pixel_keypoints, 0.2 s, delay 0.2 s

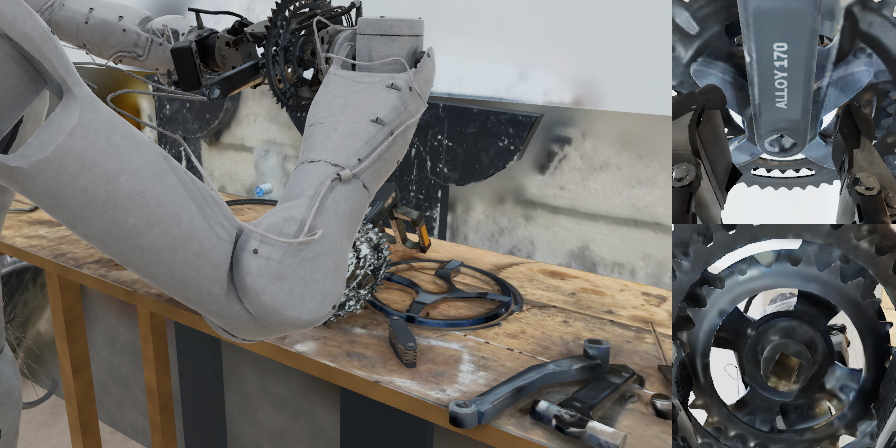R -34 -255 943, -38 -29 88, -1 95 31, 104. L -82 -249 944, 79 20 -58, 15 85 50, 53. Camera 360, 0 -95 -32

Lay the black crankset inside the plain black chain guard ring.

R508252500477202507477288493 L394247495455290496445213493
